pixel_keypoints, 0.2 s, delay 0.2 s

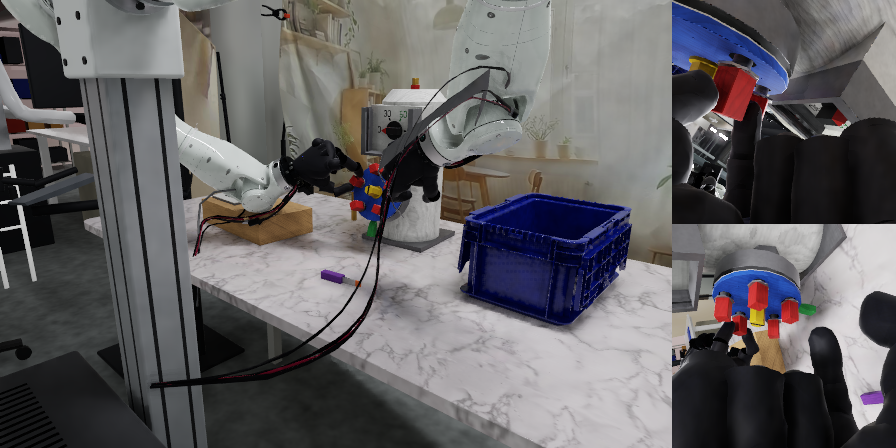R 149 -50 862, 37 66 66, 77 18 -61, 23, tips -14 -141 196, -3 -165 189, -30 -138 94, -13 -136 83, 2 -128 80. L 43 -97 1045, 82 56 9, 56 -76 -34, 22, tips -31 152 184, -20 170 179, -29 139 86, -18 136 76, 1 130 70. Camera 371, 0 -96 -29

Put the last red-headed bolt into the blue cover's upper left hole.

R562386500569457502591462498t500500500i500500500 L467383470519419472505443477t501500500i500499500
